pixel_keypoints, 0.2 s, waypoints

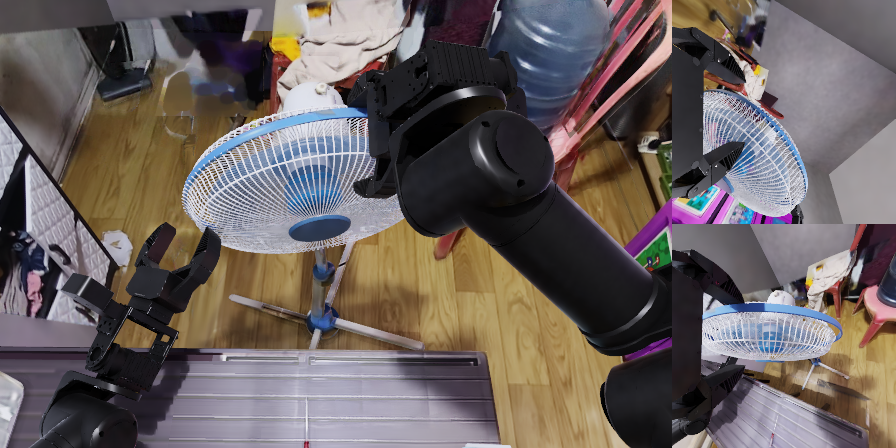R 22 -96 674, -39 13 91, 6 99 -12, 94. L -220 -5 814, 34 -86 38, 82 6 -58, 94. Camera 902, 2 -56 -83

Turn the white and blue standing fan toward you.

R554358503508340504513462502 L321588507380486502337484509
